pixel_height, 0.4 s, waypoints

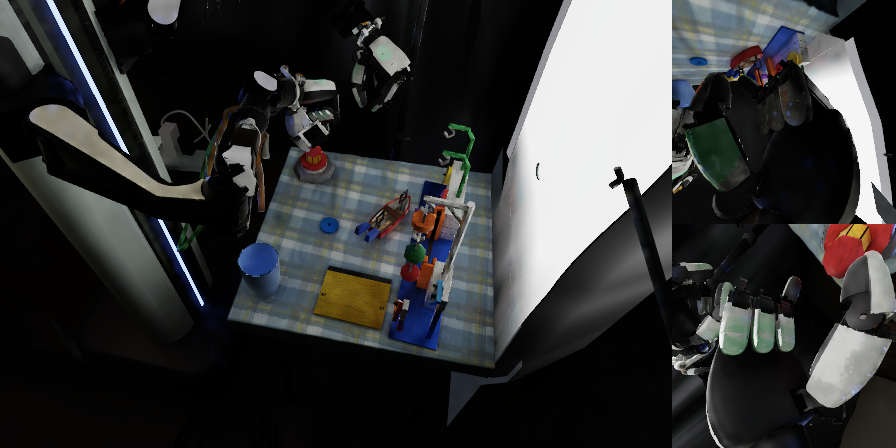R -45 709 797, -16 98 12, -61 0 -79, 53, tips 48 117 70, 59 45 83, 27 85 -4, 45 78 -12, 57 81 -32. L 77 666 858, -41 57 -72, 90 9 -43, 11, tips 38 -92 71, 40 -59 75, 18 -76 6, 34 -76 -8, 48 -75 -21. Camera 815, 0 79 61, 100 0 0

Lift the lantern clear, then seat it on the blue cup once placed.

R313153055500480497506t500499500i500501500r500500500 L368106149500500500506t500500500i500499500
